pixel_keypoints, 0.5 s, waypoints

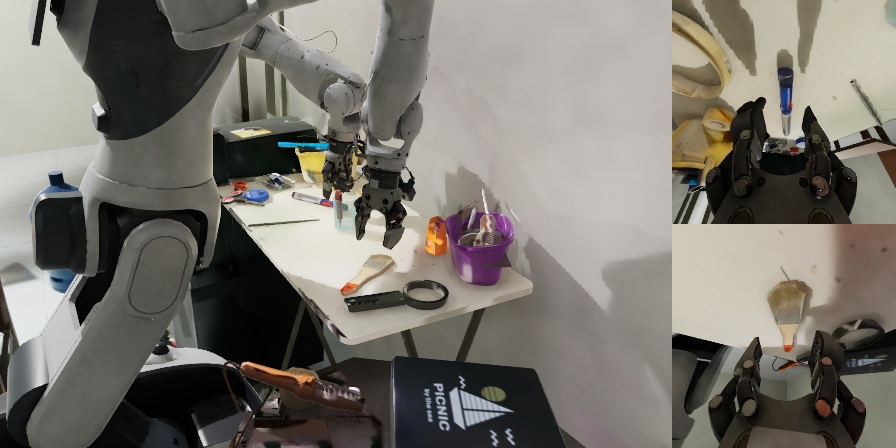R 79 34 1096, -11 96 26, 84 23 -49, 66. L -7 -83 1402, -14 86 49, -57 33 -75, 45. Camera 536, 0 -91 -41

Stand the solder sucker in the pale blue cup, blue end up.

R545450504519530503559546502 L504387500491456503503447498
